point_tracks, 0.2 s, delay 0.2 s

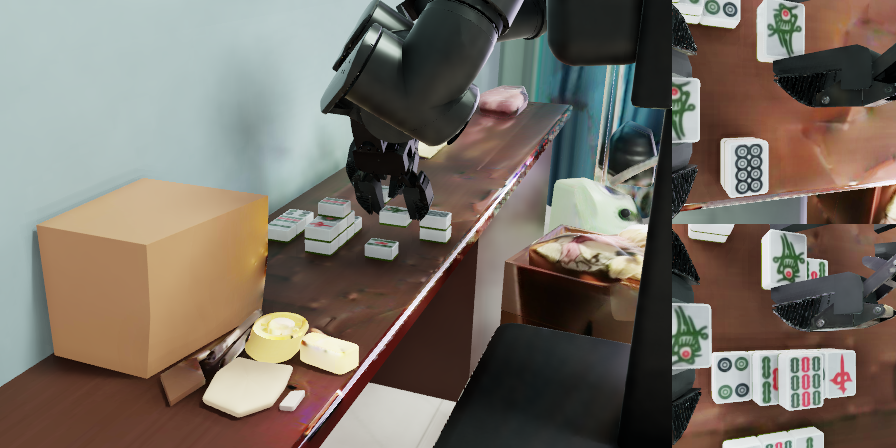R 70 -57 1347, -19 98 -11, -92 -14 37, 45. L 98 -19 1260, 19 67 72, 92 13 -37, 45. Camera 478, 0 -94 -35
0: (389.6, 123.8, 1.360)
1: (394.8, 193.2, 1.335)
2: (359.4, 188.6, 1.359)
10: (385.9, 157.9, 1.174)
11: (416.2, 214.8, 1.248)
12: (378.0, 209.7, 1.272)

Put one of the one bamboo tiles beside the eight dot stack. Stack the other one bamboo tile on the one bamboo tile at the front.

0: (404.3, 124.6, 1.361)
1: (406.5, 193.5, 1.338)
2: (377.6, 189.9, 1.358)
10: (388.8, 156.0, 1.174)
11: (415.2, 212.6, 1.250)
12: (384.0, 208.4, 1.270)
